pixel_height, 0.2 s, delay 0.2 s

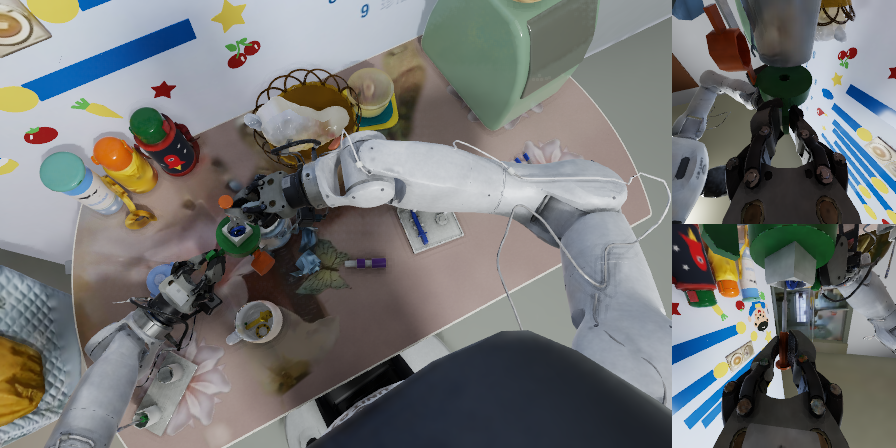R -178 668 201, -92 36 -16, 13 -9 -99, 11. L -229 762 137, 68 -7 73, -73 -1 68, 8. Camera 914, 0 97 26, 100 0 0

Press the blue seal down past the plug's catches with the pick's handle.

R233206263500500500489 L216257152500500500492
